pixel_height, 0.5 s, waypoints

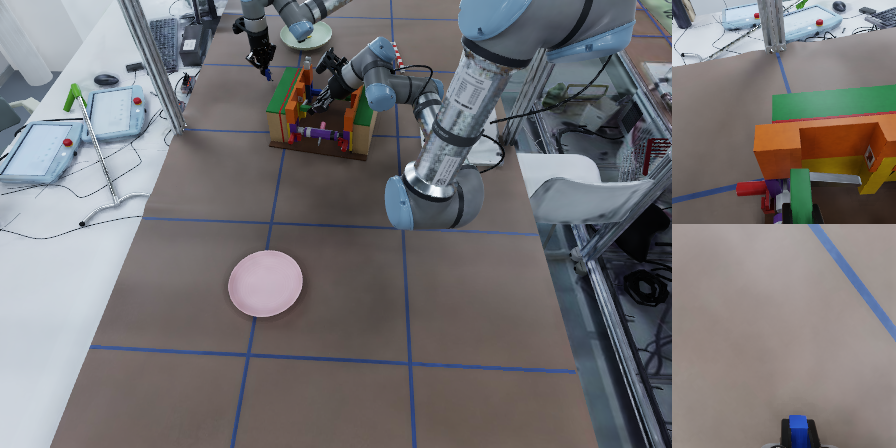R -279 958 1402, 0 100 0, 68 0 73, 14. L -79 878 1078, -67 73 10, 23 8 97, 17. Camera 1026, 0 82 58, 100 0 0

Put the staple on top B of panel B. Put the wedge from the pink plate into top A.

R264071069500500500486 L311107141510497503483
